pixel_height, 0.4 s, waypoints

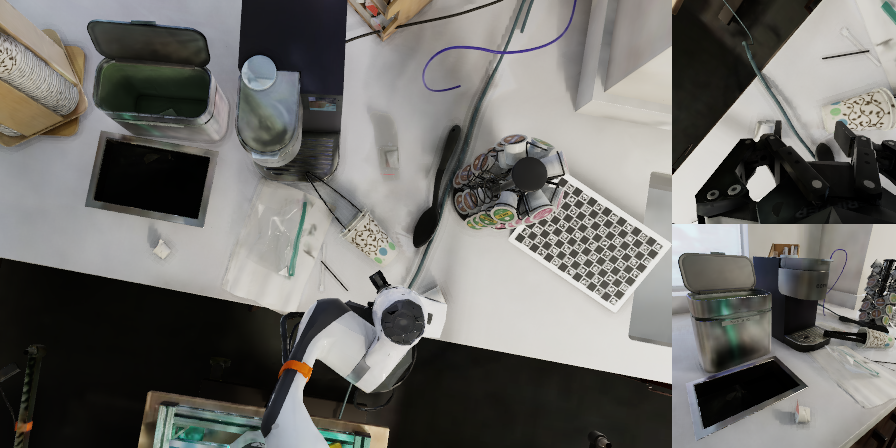R 121 1350 -41, 4 100 7, -52 -4 85, 63. Camera 1526, 1 100 9, 100 -1 0

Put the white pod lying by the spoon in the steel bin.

R429303106499505495501
